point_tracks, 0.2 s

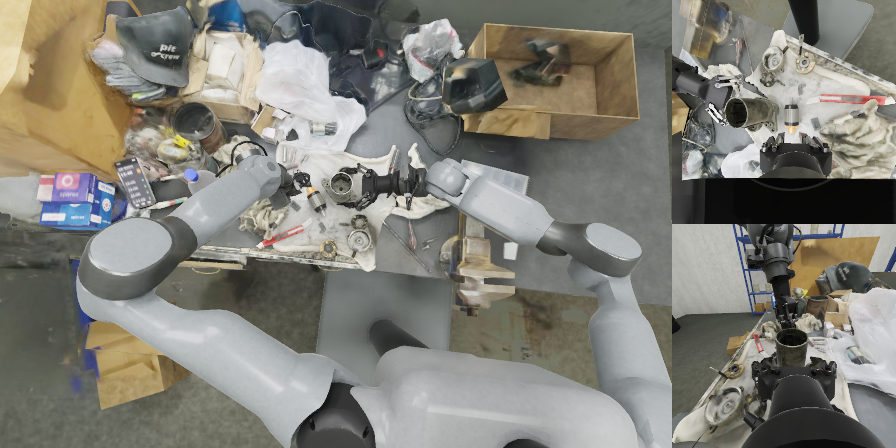R 9 -101 1012, -87 4 49, 5 -98 17, 89. L -92 -104 1026, 30 1 95, -83 49 26, 36. Camera 1065, 0 -17 -99
0: (377.4, 185.2, 0.953)
1: (338.3, 207.6, 1.003)
2: (340.0, 171.3, 1.022)
10: (287.2, 183.9, 0.912)
11: (297.3, 193.5, 1.034)
12: (312.7, 183.6, 1.019)

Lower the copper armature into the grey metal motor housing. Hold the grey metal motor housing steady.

0: (377.3, 185.2, 0.953)
1: (338.3, 207.7, 1.003)
2: (339.9, 171.3, 1.022)
10: (287.3, 183.7, 0.913)
11: (297.4, 193.2, 1.035)
12: (312.7, 183.4, 1.020)
